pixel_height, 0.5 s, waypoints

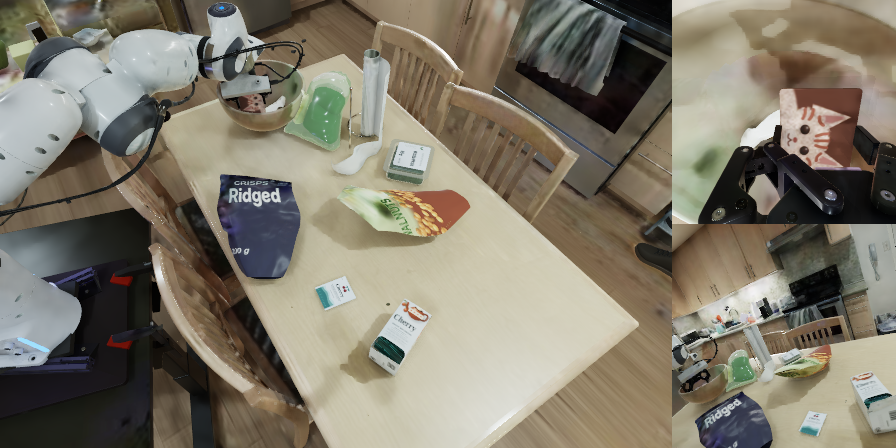R -269 836 1060, 1 98 21, -98 5 -18, 78. Camera 915, 0 82 58, 100 0 0

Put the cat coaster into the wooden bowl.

R257107056502499498511
